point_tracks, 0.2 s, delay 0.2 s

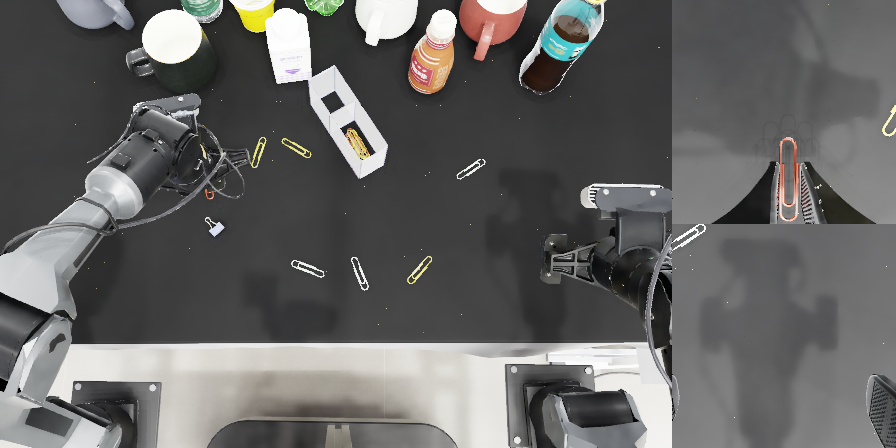R 302 27 757, 1 -18 98, 100 0 -1, 98. L -182 -64 892, 1 9 100, 98 -22 1, 9. Camera 893, 0 -24 -97
0: (637.7, 272.6, 0.639)
1: (541.5, 246.4, 0.758)
2: (641.4, 246.5, 0.757)
10: (184.1, 161.6, 0.772)
11: (215.5, 175.7, 0.892)
12: (194.9, 180.3, 0.892)

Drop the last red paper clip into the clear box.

0: (637.7, 272.5, 0.639)
1: (541.4, 246.3, 0.758)
2: (641.5, 246.4, 0.757)
10: (221.1, 146.4, 0.747)
11: (250.1, 157.9, 0.867)
12: (232.6, 162.9, 0.867)
